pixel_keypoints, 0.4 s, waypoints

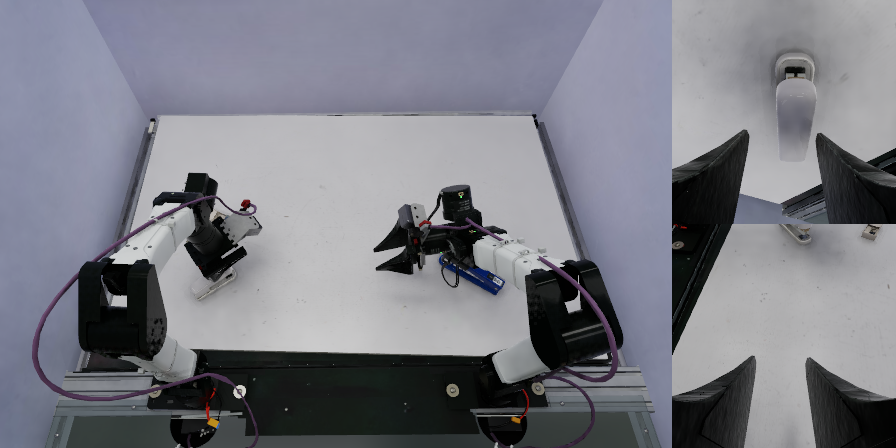R 95 71 916, -98 18 12, -9 -85 52, 43. L -283 99 981, 12 44 89, 59 69 -42, 54. Camera 951, -1 -51 -86

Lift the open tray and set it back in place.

R600535500546567502542532498 L347495473387538482362503481
